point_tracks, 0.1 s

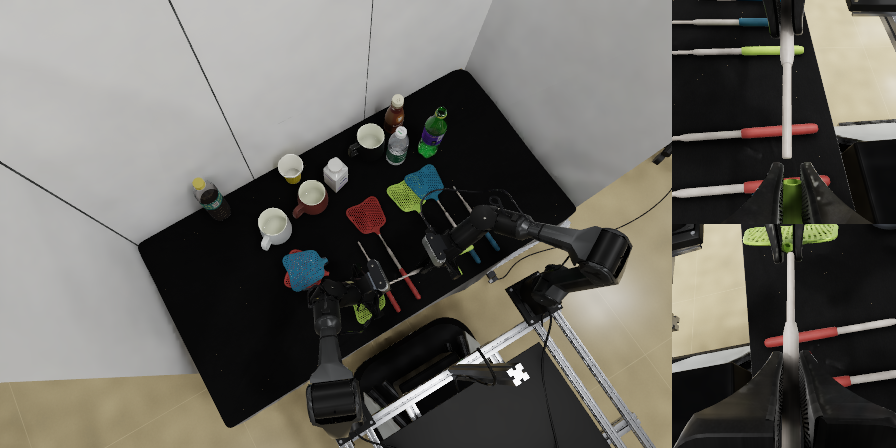R 225 112 1207, -59 59 56, -37 -81 46, 8. L 126 164 1213, 69 -1 72, 39 84 -37, 9. Camera 1362, -1 -29 -96
0: (457.3, 240.9, 1.140)
1: (425.8, 272.1, 1.201)
2: (420.8, 262.8, 1.214)
10: (354.1, 292.6, 1.126)
11: (387.2, 292.4, 1.208)
12: (382.3, 282.4, 1.219)

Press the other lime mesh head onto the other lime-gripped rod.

0: (457.5, 241.0, 1.140)
1: (425.2, 270.7, 1.202)
2: (421.6, 264.1, 1.211)
10: (353.9, 291.9, 1.127)
11: (386.1, 289.8, 1.211)
12: (382.7, 283.0, 1.218)
